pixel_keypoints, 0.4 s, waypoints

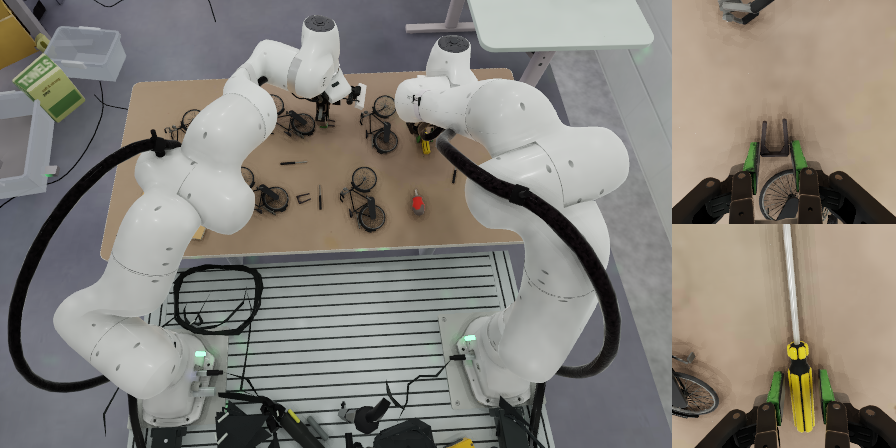R 261 -254 1222, 1 41 91, 100 -4 1, 29. L -35 -310 1247, 0 41 91, -14 90 -41, 26. Camera 1028, 0 -41 -91

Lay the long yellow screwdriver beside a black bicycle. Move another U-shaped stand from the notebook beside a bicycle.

R597330500582371500596370500 L488305505487359502491334507
